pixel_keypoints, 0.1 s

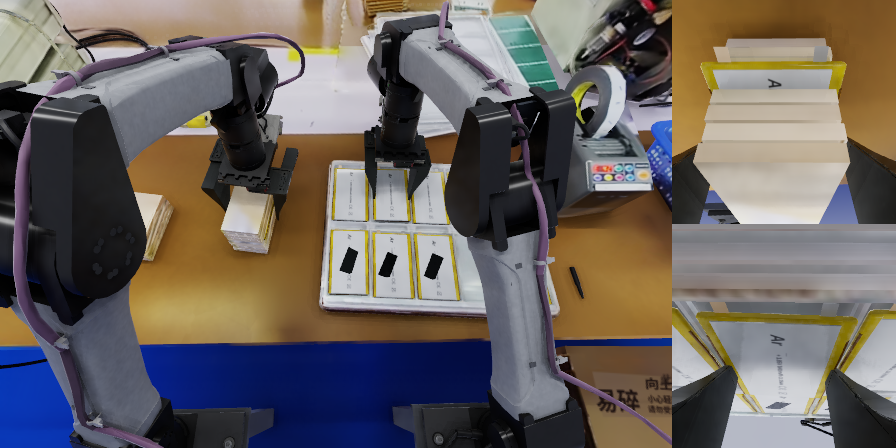R 101 -59 606, -1 66 75, 100 5 -3, 59. L -144 -29 576, -2 50 87, 99 12 -5, 87. Camera 551, 0 -46 -89

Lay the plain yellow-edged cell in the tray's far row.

R566366489537448493572451494 L398405486448479490385468491
